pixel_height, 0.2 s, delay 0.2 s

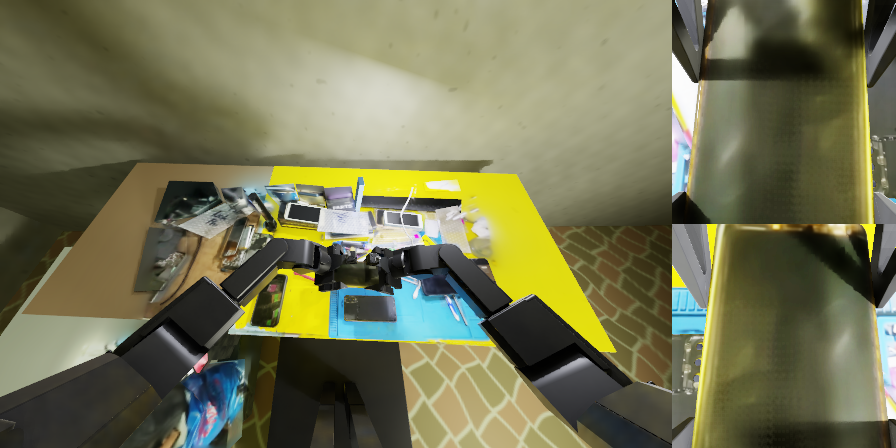R 101 594 170, -67 74 3, 4 0 100, 81. L 27 592 173, 63 78 -2, -2 -1 -100, 80. Base. Camera 677, 0 87 50, 100 -1 0

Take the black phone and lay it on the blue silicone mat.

R368274081500500499459 L345273088500501498519 B500500500
